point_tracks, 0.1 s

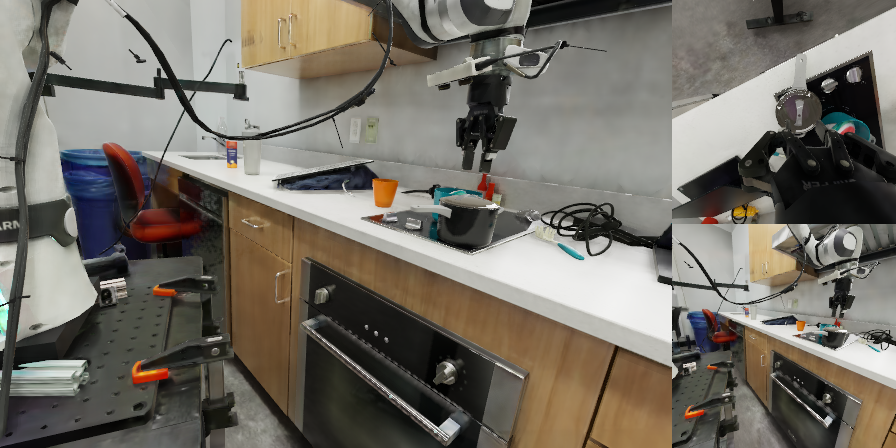R 278 -114 654, -6 97 25, -27 -26 93, 50. Camera 201, 6 -96 -26
0: (486.7, 102.3, 0.624)
1: (488.2, 168.2, 0.622)
2: (464.8, 164.7, 0.687)

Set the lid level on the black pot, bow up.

0: (485.7, 103.3, 0.623)
1: (487.1, 169.3, 0.622)
2: (463.5, 165.5, 0.687)
